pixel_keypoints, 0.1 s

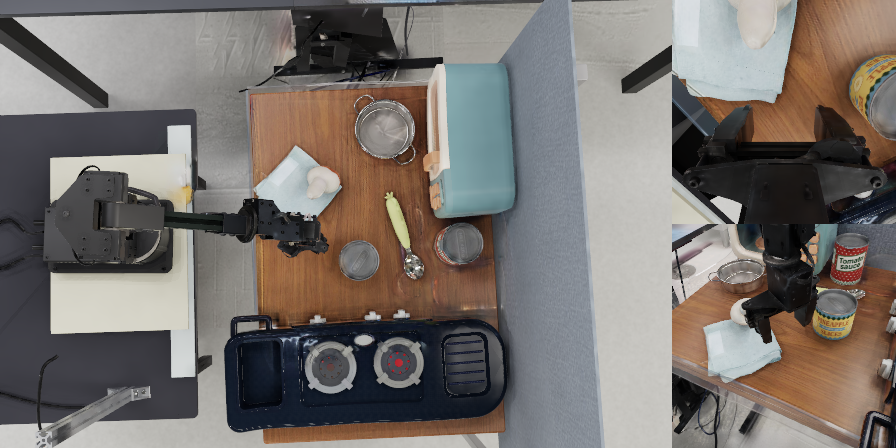R -56 16 1126, 2 7 100, 86 51 -5, 50. Camera 1194, 0 -7 -100

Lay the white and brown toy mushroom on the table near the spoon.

R469472501448480499488514499
